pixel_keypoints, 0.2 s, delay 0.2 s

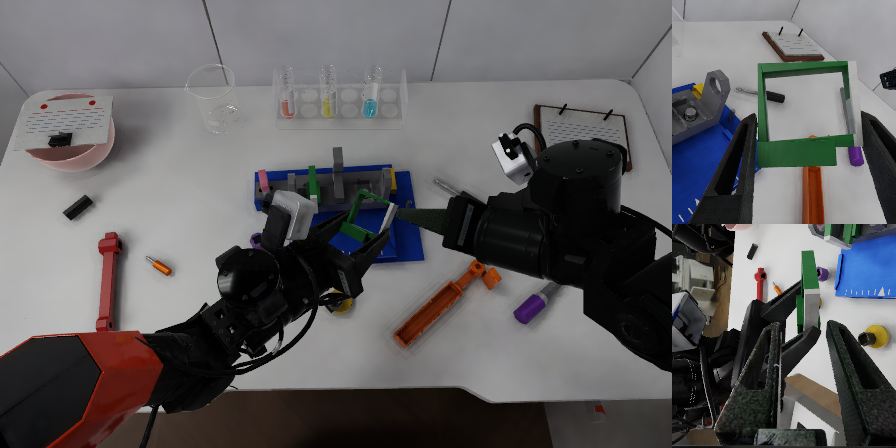R 85 -6 515, -72 -19 66, 64 19 75, 25. L 35 5 562, 72 -58 38, 65 37 -66, 56. Camera 696, 0 -46 -89

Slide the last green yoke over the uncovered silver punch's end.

R665522538552481532576494536 L454601500547521507511491494
